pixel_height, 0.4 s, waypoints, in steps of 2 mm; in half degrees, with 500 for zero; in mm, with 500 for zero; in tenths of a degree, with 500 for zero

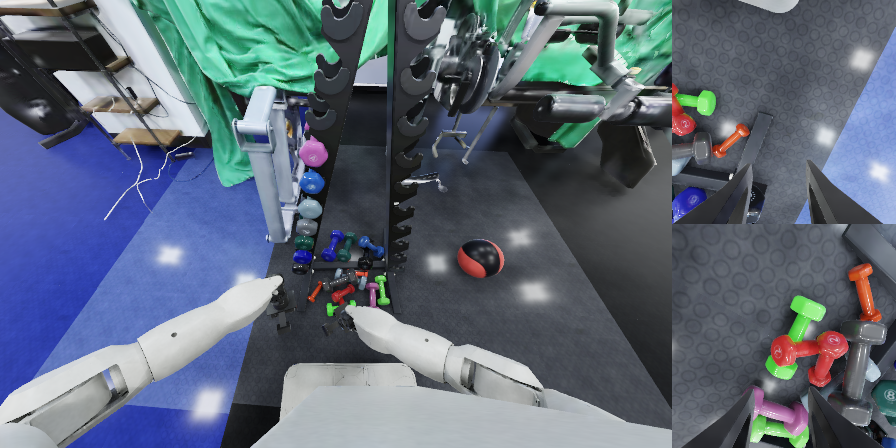R 34 1013 201, -14 97 19, -50 -24 83, 38. L -196 874 193, -2 99 -13, -96 -5 -28, 39. Base. Camera 1240, 0 82 57, 100 0 0

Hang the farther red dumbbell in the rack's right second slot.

L285312183500500500501 B520497499
